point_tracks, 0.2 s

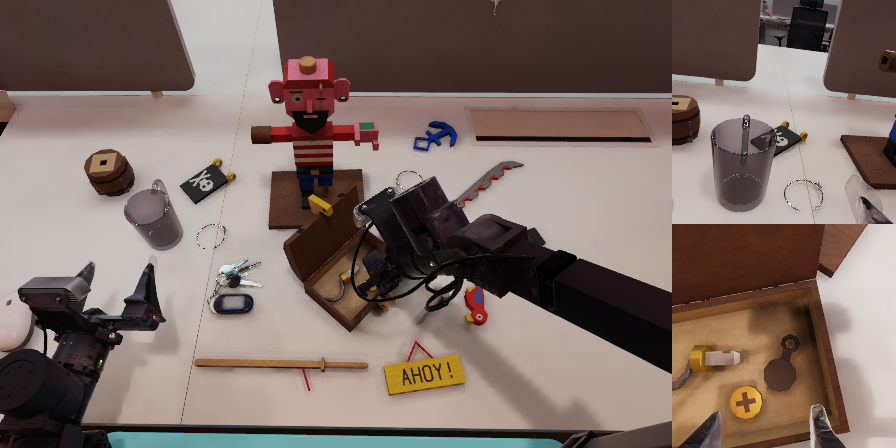R 77 56 686, -31 12 94, 80 -50 33, 41. L -300 66 607, 9 -80 59, 98 -3 -18, 88. Camera 690, -1 -54 -84
0: (423.8, 255.8, 0.573)
1: (370.3, 270.5, 0.676)
2: (400.3, 249.9, 0.696)
10: (81.8, 357.2, 0.536)
11: (154.5, 271.8, 0.597)
12: (84.5, 272.2, 0.616)

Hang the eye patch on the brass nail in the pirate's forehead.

0: (423.3, 257.9, 0.581)
1: (371.0, 272.2, 0.684)
2: (401.7, 251.5, 0.704)
